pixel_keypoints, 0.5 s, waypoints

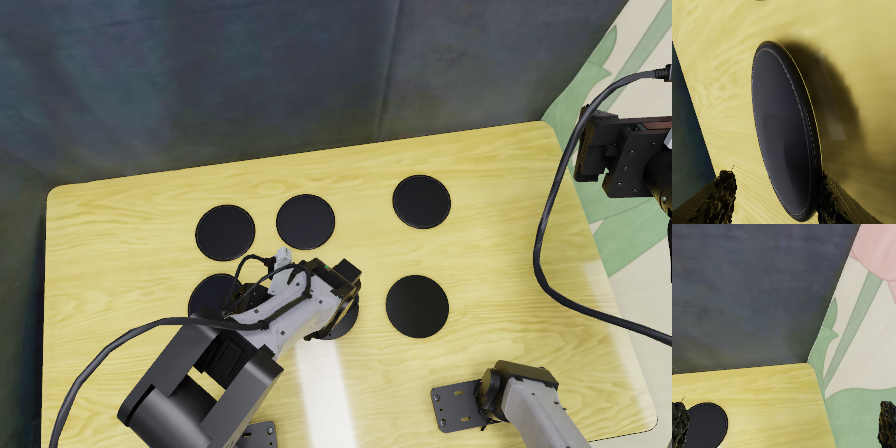R 296 -107 447, 7 -66 75, 99 -3 -12, 93. L -168 143 769, -76 4 65, 60 43 68, 42. Camera 824, 0 -34 -94

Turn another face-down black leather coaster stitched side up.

R858447500736342500859333499 L477638462440638472410621466
